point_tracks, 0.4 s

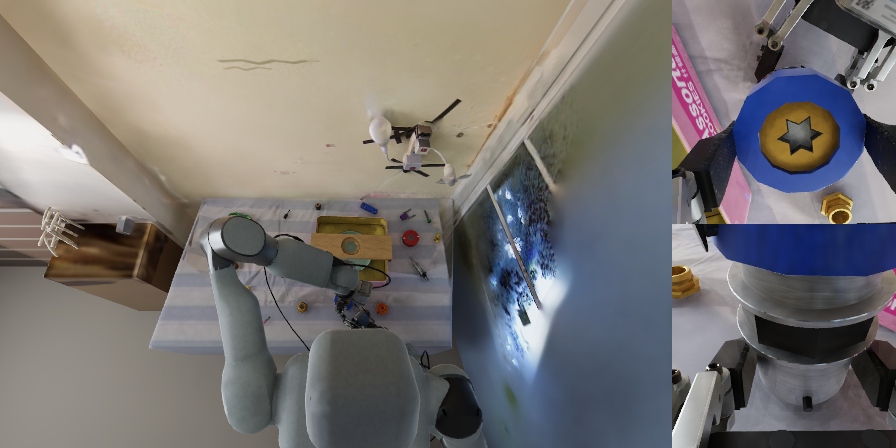R 25 308 1264, -64 -46 61, 72 -63 28, 56. L 30 283 1196, 2 44 90, -28 86 -42, 71. Camera 1293, -1 -43 -90
0: (363.9, 323.5, 1.191)
1: (335.3, 310.3, 1.253)
2: (349.4, 296.6, 1.274)
10: (344.4, 293.0, 1.088)
11: (340.8, 313.4, 1.176)
12: (347.5, 289.5, 1.215)

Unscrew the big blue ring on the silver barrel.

0: (364.0, 323.5, 1.191)
1: (336.8, 309.0, 1.256)
2: (348.3, 297.8, 1.274)
10: (343.8, 292.4, 1.087)
11: (348.2, 309.9, 1.180)
12: (338.8, 291.1, 1.210)
